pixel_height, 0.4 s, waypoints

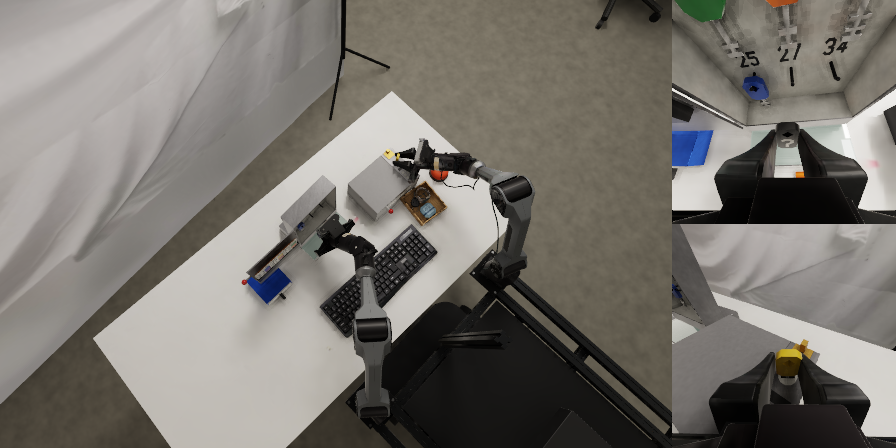R 204 1313 622, -88 39 27, 29 0 96, 25. L -54 1334 360, -55 73 42, 71 13 70, 25. Camera 1434, -1 96 28, 100 1 0

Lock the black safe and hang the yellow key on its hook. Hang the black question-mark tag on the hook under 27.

R398159121500500500475 L323224130516496497489
